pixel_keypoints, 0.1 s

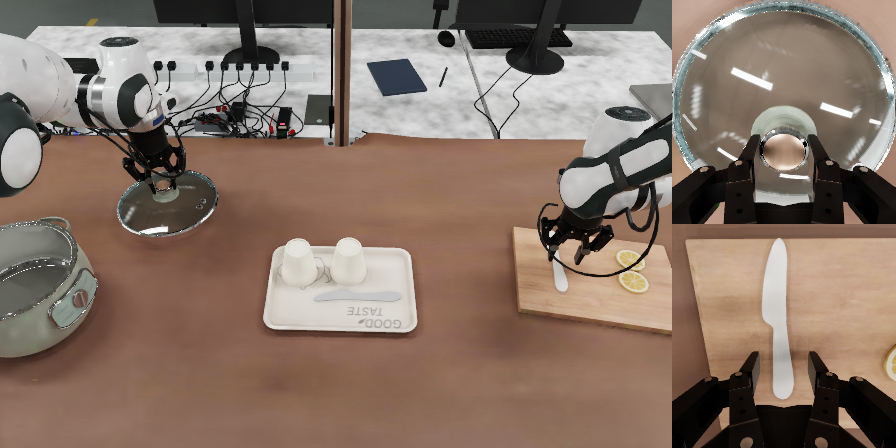R 485 69 1095, 0 72 69, 98 13 -14, 50. L -402 -90 1201, 0 71 70, 93 -26 25, 41. Camera 874, 0 -71 -71

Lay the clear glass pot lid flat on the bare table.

R748513471709568476747577475 L316380500333441496324445504
